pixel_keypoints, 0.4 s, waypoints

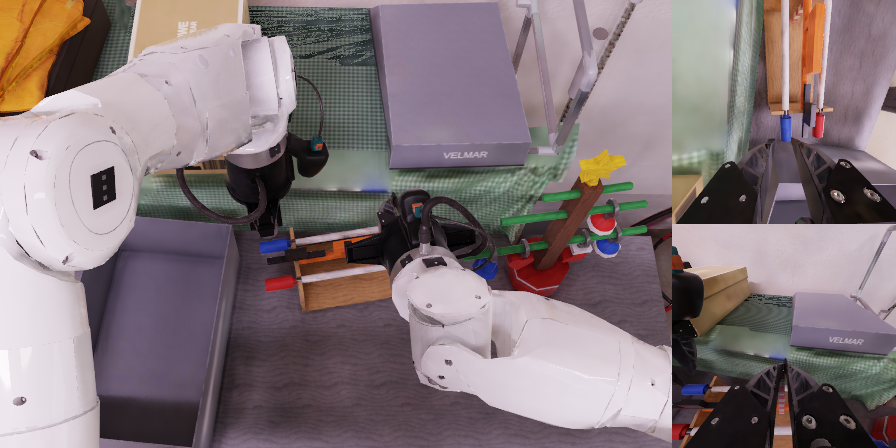R 71 -17 919, -14 -49 86, 99 -15 8, 6. L -91 6 956, 2 61 80, 16 78 -60, 25. Camera 876, 0 -44 -90

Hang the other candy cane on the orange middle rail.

R578589543549514540563510539 L419413500431525501428488498
